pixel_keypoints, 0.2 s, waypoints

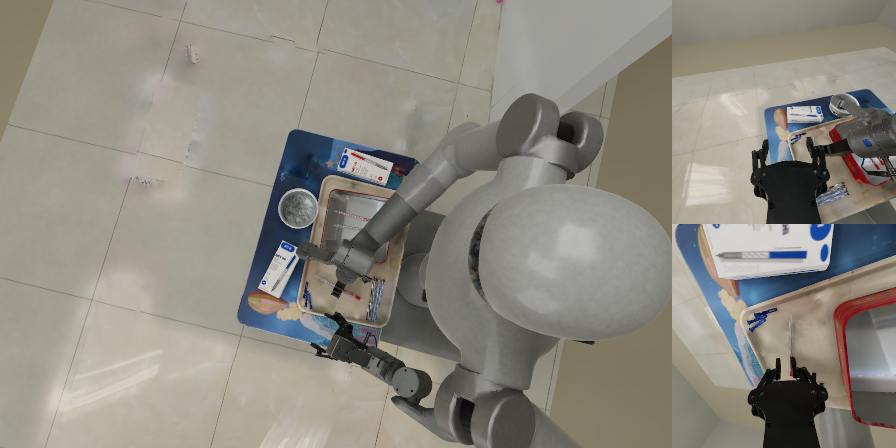R 7 179 1286, -15 39 91, 43 -80 41, 19. L -30 260 1106, -75 -27 61, 42 -90 11, 70. Camera 1348, 1 -13 -99

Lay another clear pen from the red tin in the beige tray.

R510576499500605498506584501 L525694499495636499479687499
